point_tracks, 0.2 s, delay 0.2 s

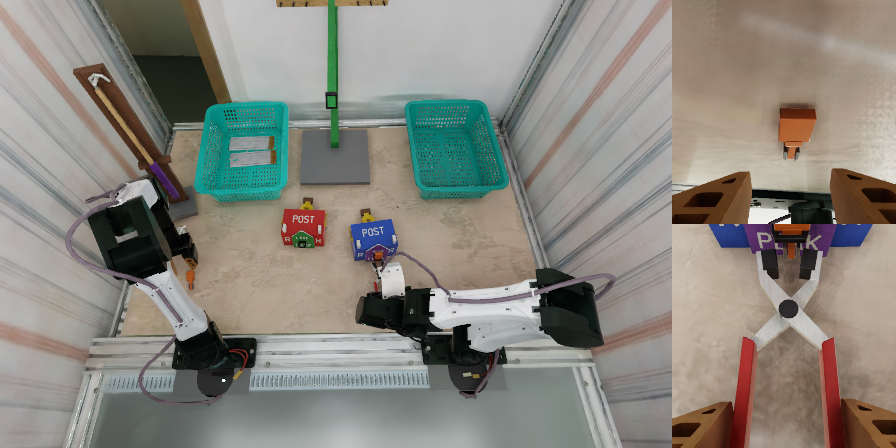R 127 182 932, -9 -10 99, 98 -16 7, 52. L -407 120 978, 16 82 55, 95 -29 15, 38. Camera 950, -1 -49 -87
0: (398.4, 311.8, 0.813)
1: (372.4, 298.1, 0.929)
2: (399.9, 293.3, 0.935)
10: (164.5, 232.5, 0.912)
11: (194.2, 265.6, 0.982)
12: (172.4, 272.2, 0.974)

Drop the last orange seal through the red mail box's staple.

0: (398.0, 309.1, 0.823)
1: (372.4, 295.8, 0.939)
2: (399.1, 291.1, 0.945)
10: (170.3, 236.4, 0.927)
11: (198.1, 269.4, 0.997)
12: (176.4, 274.7, 0.990)
